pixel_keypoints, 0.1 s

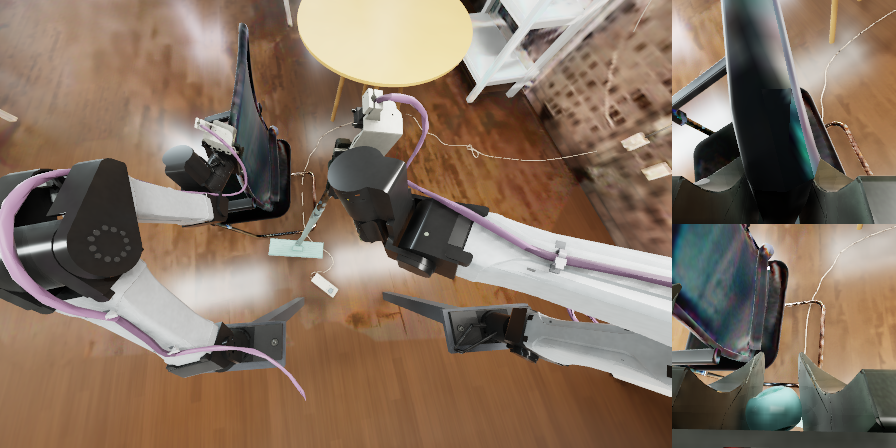R 2 -122 383, -26 -79 56, 94 -8 32, 23. L -293 -229 560, 16 -89 44, 93 29 24, 19. Camera 1452, 2 -28 -96

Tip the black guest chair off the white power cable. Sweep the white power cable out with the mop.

R500452429476380422486384415 L382438509402394509396391520
